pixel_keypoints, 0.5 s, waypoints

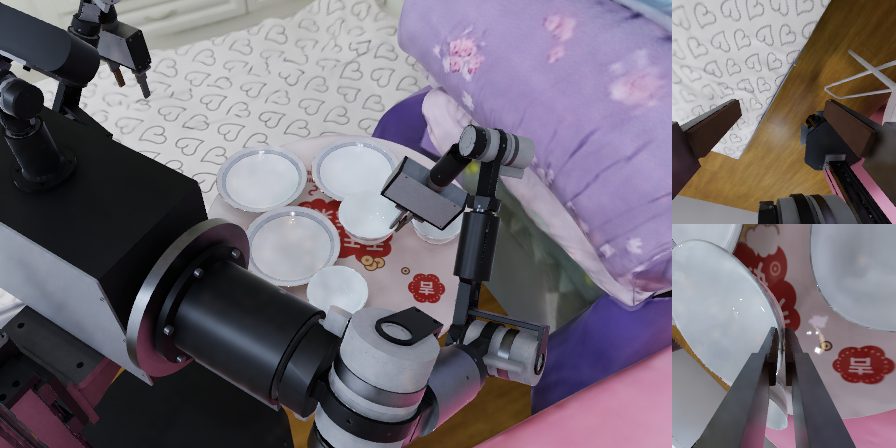R 124 2 1256, -35 47 81, 86 50 8, 5. L -477 -323 1443, 4 63 78, 84 39 -36, 74. Camera 1059, 0 -63 -78

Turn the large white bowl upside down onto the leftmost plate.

R588447488557489489564496489
